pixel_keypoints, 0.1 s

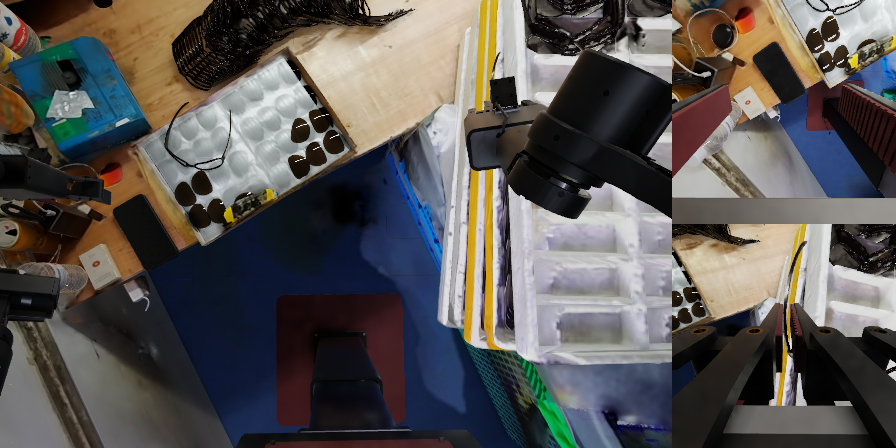R 221 -160 686, 18 -37 91, 97 -11 -24, 6. L -435 -44 840, 2 11 99, 100 0 -2, 86. Camera 1141, 1 -11 -99

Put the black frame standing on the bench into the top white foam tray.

R708350510679331509694327513 L204443500278462500218462500
